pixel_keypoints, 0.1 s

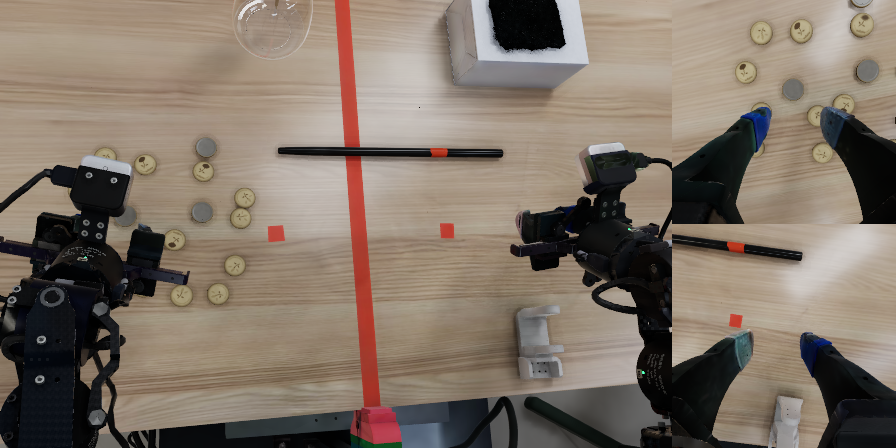R 231 -8 692, -28 -29 92, 96 -13 26, 38. L -228 5 630, -11 -34 93, 96 20 19, 43. Camera 701, 23 -21 -95

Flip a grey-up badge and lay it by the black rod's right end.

R776538498681490499722481497 L255573528313511522257494524
